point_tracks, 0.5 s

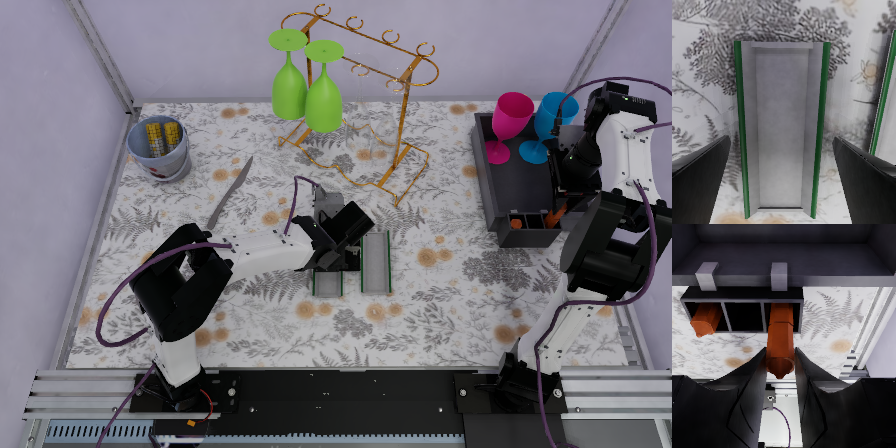R 445 -36 938, 0 41 91, 100 0 0, 20. L -18 78 1022, 1 -3 100, 100 -1 -1, 83. Camera 945, -1 -50 -86
0: (590.1, 175.3, 0.829)
1: (550.4, 205.9, 0.938)
2: (570.5, 205.9, 0.938)
10: (325.9, 267.1, 0.902)
11: (351.7, 260.2, 1.021)
12: (304.0, 260.4, 1.022)

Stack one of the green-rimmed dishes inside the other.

0: (586.3, 183.1, 0.841)
1: (550.3, 210.9, 0.952)
2: (564.8, 210.9, 0.952)
10: (325.3, 266.5, 0.903)
11: (350.9, 260.3, 1.022)
12: (303.9, 260.6, 1.024)
